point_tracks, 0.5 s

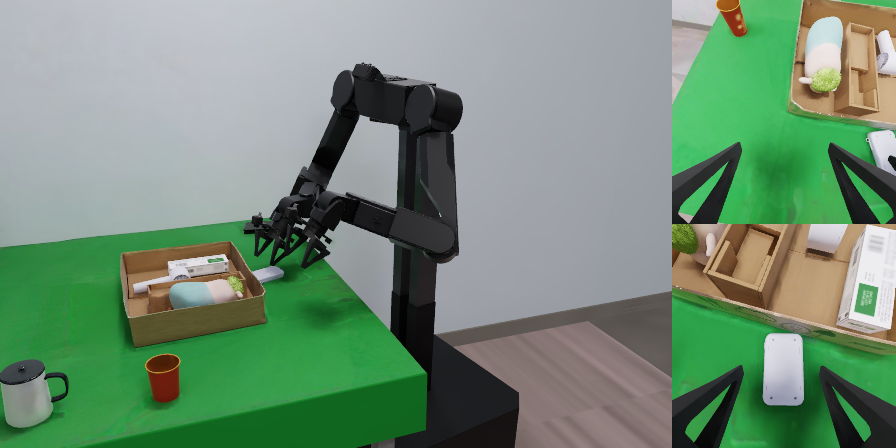R -216 102 1923, -46 89 -5, -61 -27 75, 88. L -104 88 1661, -55 83 -4, -50 -30 81, 98. Base. Camera 827, 0 -94 -34
0: (283.4, 222.4, 1.929)
1: (274.9, 262.8, 1.883)
2: (256.3, 251.9, 1.963)
10: (321.7, 219.5, 1.665)
11: (286.7, 250.0, 1.708)
12: (307.0, 265.2, 1.613)
base: (0.000, 0.000, 0.000)

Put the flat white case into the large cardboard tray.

0: (282.1, 236.2, 1.941)
1: (275.0, 277.3, 1.898)
2: (255.6, 265.5, 1.977)
10: (321.7, 219.5, 1.665)
11: (286.6, 249.9, 1.709)
12: (307.2, 265.4, 1.612)
